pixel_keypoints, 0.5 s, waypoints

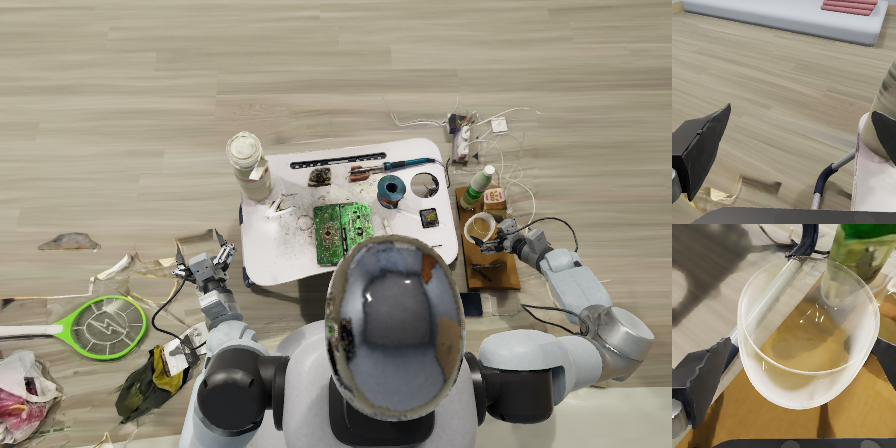R 460 11 1491, -47 -35 81, 78 -59 20, 91. L -336 32 1132, -42 -73 54, 90 -41 13, 92. Camera 1513, -1 -33 -94

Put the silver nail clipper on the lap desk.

R687534462643530464671494465 L375578500383505500340534500
